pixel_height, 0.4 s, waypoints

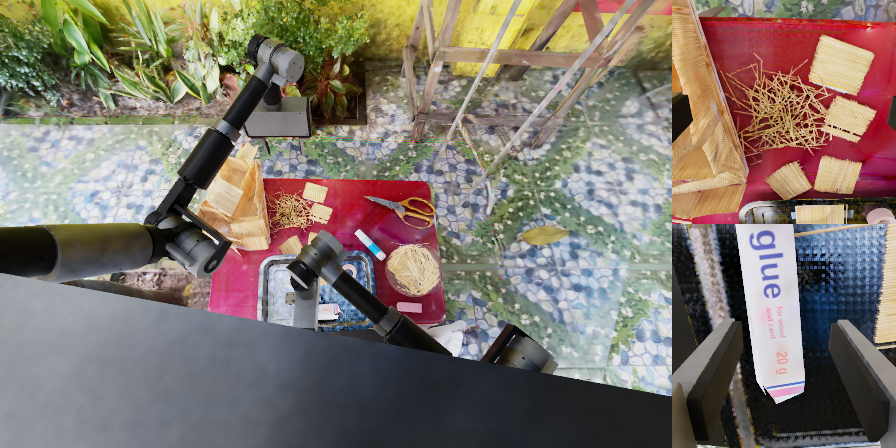R -62 807 140, -1 100 0, 4 0 100, 36. L -135 687 520, 0 100 1, 100 0 1, 82. Base. Head 10 66. Camera 880, 0 91 41, 100 0 0

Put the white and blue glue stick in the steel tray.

R342264085500554500499 L285150193 B500500500
